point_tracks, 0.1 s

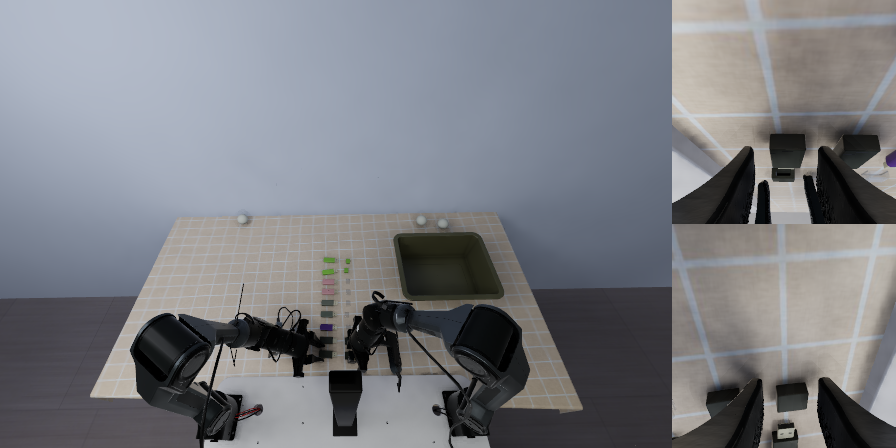R 46 367 792, -27 71 65, 3 68 -73, 33. L -48 364 791, 65 49 58, 3 -78 63, 33. Camera 866, -1 -62 -78
0: (366.5, 334.0, 0.714)
1: (351.4, 344.1, 0.811)
2: (352.8, 363.2, 0.772)
10: (287.4, 342.4, 0.721)
11: (319.7, 343.1, 0.807)
12: (318.5, 362.9, 0.774)

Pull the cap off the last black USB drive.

0: (372.8, 325.2, 0.697)
1: (355.8, 335.0, 0.796)
2: (357.5, 354.5, 0.758)
10: (278.8, 335.2, 0.703)
11: (312.8, 335.3, 0.791)
12: (311.3, 355.9, 0.759)
